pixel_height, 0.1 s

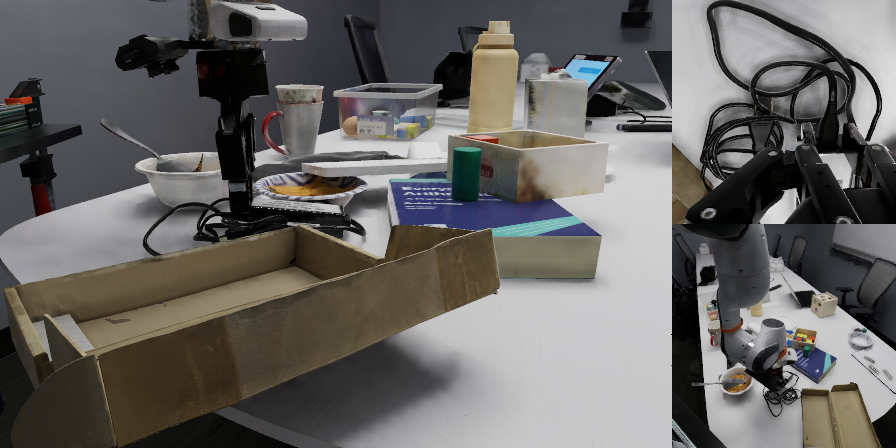R -109 167 635, 1 100 0, -3 0 100, 27. Camera 210, 0 30 96, 100 0 0

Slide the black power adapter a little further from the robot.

R254206035500501500499
